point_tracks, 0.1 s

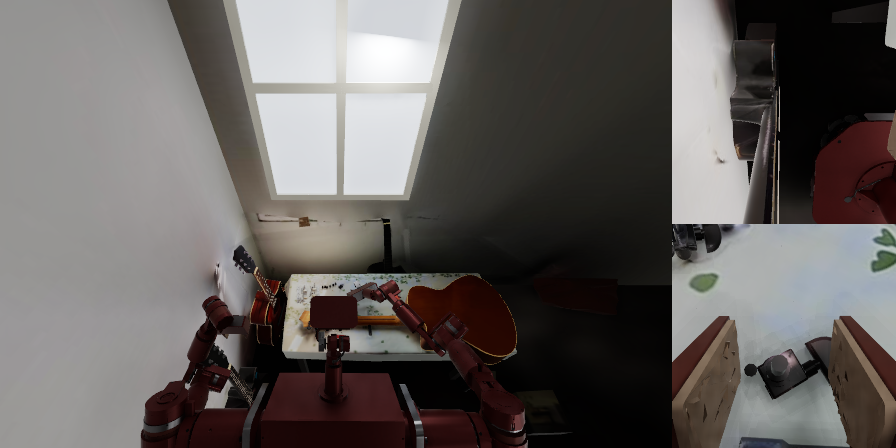R 103 354 1352, -28 16 95, 89 -33 32, 29. L -412 460 1052, 1 69 73, 100 0 -1, 74. Camera 1254, 0 -70 -71
0: (364.0, 292.5, 1.238)
1: (351.3, 292.3, 1.344)
2: (359.2, 288.4, 1.360)
10: (227.5, 323.3, 0.964)
11: (248.0, 334.8, 1.051)
12: (225.4, 334.8, 1.052)

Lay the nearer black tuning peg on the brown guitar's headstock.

0: (363.5, 292.9, 1.243)
1: (350.9, 292.6, 1.349)
2: (358.7, 288.9, 1.364)
10: (227.5, 323.3, 0.964)
11: (248.0, 334.8, 1.052)
12: (225.5, 334.8, 1.052)
